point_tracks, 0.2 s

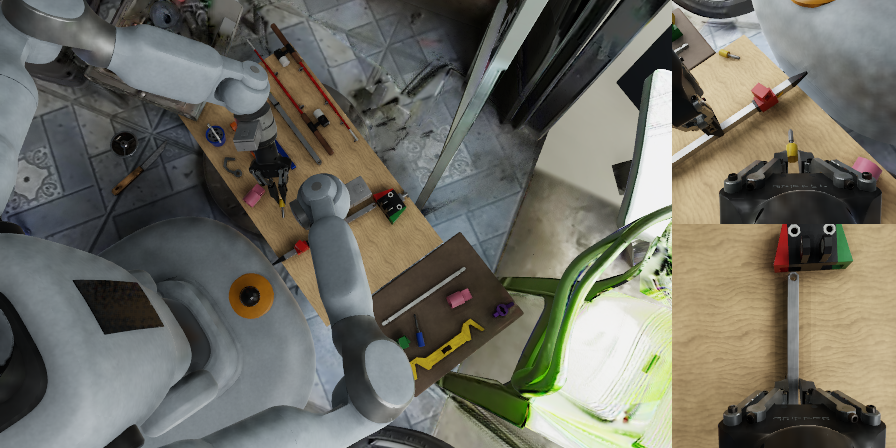R -8 12 1271, 4 18 98, 52 84 -18, 12. L -125 -53 1247, 17 71 68, -98 4 20, 12. Camera 1424, 0 -21 -98
0: (330.1, 219.5, 1.153)
1: (329.2, 223.6, 1.274)
2: (336.3, 234.9, 1.268)
10: (268.3, 159.6, 1.165)
11: (274.9, 201.3, 1.250)
12: (288.4, 200.6, 1.243)

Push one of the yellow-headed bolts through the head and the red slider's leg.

0: (330.1, 219.5, 1.153)
1: (330.5, 225.7, 1.273)
2: (334.9, 232.9, 1.269)
10: (271.0, 158.7, 1.144)
11: (284.1, 197.3, 1.235)
12: (292.2, 197.3, 1.229)
